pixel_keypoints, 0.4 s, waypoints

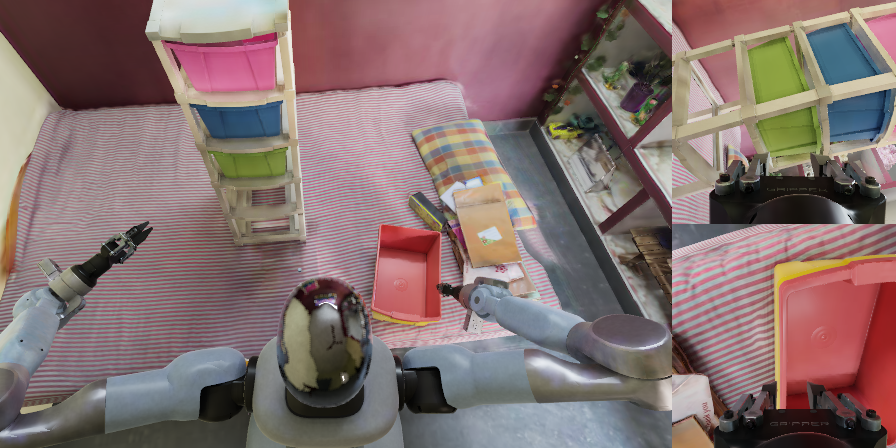R 346 206 1201, -14 3 99, -97 -22 -13, 31. L -502 9 985, 64 -65 41, 23 -36 -91, 43. Camera 1313, 2 -52 -86

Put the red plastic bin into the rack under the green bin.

R625605504614599503601594504 L273551500310498496315512503
